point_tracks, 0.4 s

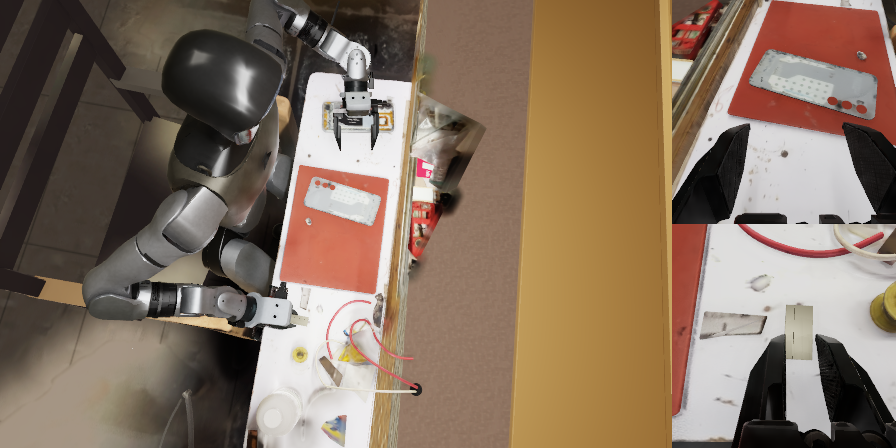R -89 193 998, 71 31 64, -15 95 -29, 18. L 41 -167 1037, 1 96 28, -100 2 -3, 63. Camera 1024, 0 -28 -96
0: (243.8, 306.9, 0.921)
1: (294.0, 309.2, 1.004)
2: (290.7, 328.0, 0.993)
10: (355.4, 86.5, 1.004)
11: (336.1, 145.7, 1.036)
12: (374.9, 145.0, 1.038)

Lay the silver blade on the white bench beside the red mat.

0: (243.7, 306.9, 0.921)
1: (294.7, 305.1, 1.006)
2: (289.8, 332.5, 0.990)
10: (355.4, 86.6, 1.004)
11: (335.8, 145.7, 1.036)
12: (375.2, 145.1, 1.038)
